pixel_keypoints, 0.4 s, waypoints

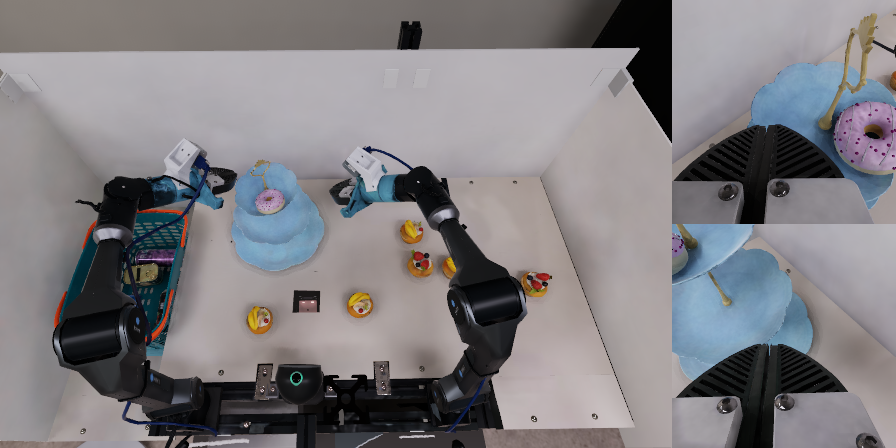R 1 -78 891, -70 -2 71, 54 -67 51, 0. L -244 -109 852, 60 -27 75, 73 57 -37, 0. Camera 935, 1 -52 -85

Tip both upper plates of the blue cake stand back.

R505430605463433570468422573 L358427553407410530402404530
